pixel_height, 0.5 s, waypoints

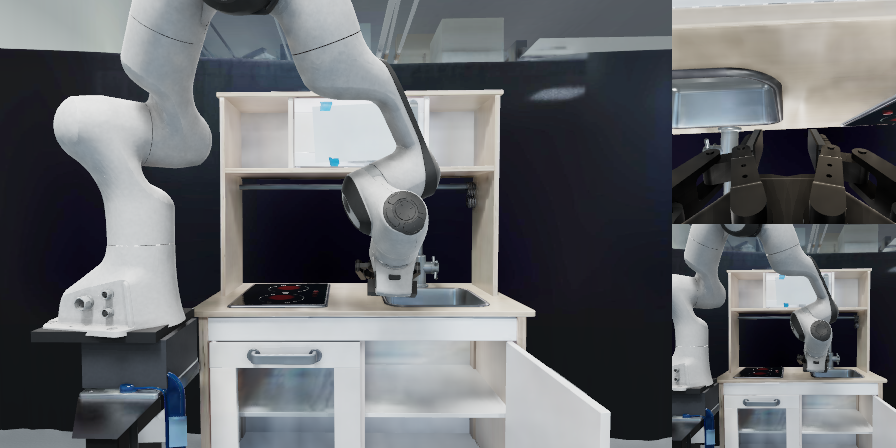R 106 156 959, 0 47 88, -100 -4 2, 41. Camera 437, 0 3 100, 100 0 0

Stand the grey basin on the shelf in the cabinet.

R384296245513501499501
